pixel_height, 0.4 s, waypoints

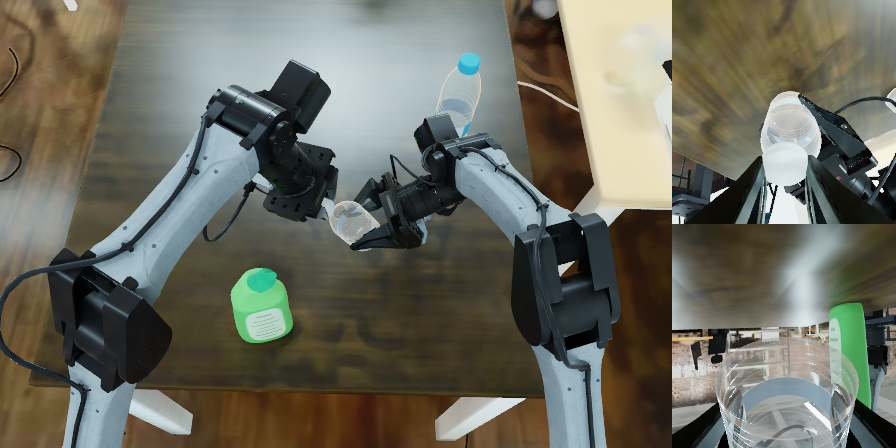R 34 796 398, -87 45 -23, 24 -3 -97, 55. L -14 713 393, 37 93 6, 39 -21 89, 28. Camera 883, 1 89 45, 100 -1 0

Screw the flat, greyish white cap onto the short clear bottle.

R355229086500500500493 L327199193506503493495
